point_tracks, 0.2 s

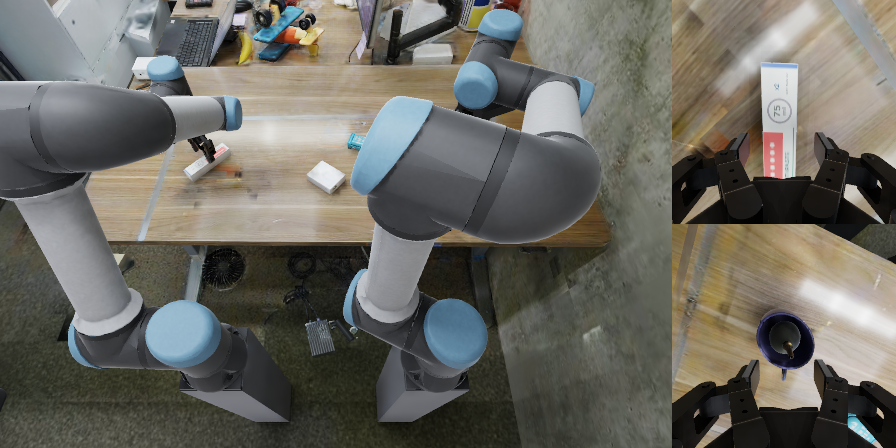R 314 -222 970, 2 52 85, -92 34 -18, 50. L -392 -211 1145, 2 52 86, -74 -57 36, 60. Camera 918, -2 -52 -86
0: (475.6, 96.9, 0.867)
1: (473.8, 131.2, 0.976)
2: (449.6, 139.4, 0.963)
10: (189.2, 122.5, 1.042)
11: (195.1, 145.9, 1.159)
12: (211.7, 159.5, 1.131)

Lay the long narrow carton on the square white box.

0: (475.6, 96.9, 0.867)
1: (473.8, 131.2, 0.976)
2: (449.5, 139.4, 0.963)
10: (190.9, 125.2, 1.050)
11: (196.5, 148.3, 1.167)
12: (213.1, 161.8, 1.138)
